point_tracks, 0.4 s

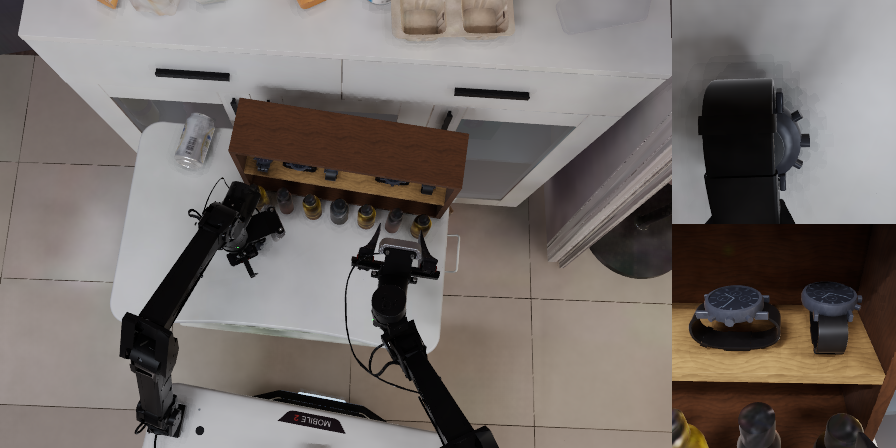R 126 17 1258, 16 -88 44, 99 17 -1, 80. L -207 48 1371, 0 21 98, 43 88 -19, 21. Camera 1394, 0 -22 -98
0: (392.5, 289.2, 1.205)
1: (374.9, 228.5, 1.258)
2: (424.6, 237.1, 1.257)
10: (231.0, 235.3, 1.254)
11: (243.7, 254.7, 1.367)
12: (235.9, 237.7, 1.375)

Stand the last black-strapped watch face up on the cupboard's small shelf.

0: (391.6, 288.4, 1.166)
1: (365.8, 234.0, 1.238)
2: (414.7, 242.3, 1.252)
10: (230.5, 242.8, 1.214)
11: (246.3, 249.9, 1.332)
12: (242.4, 241.3, 1.334)
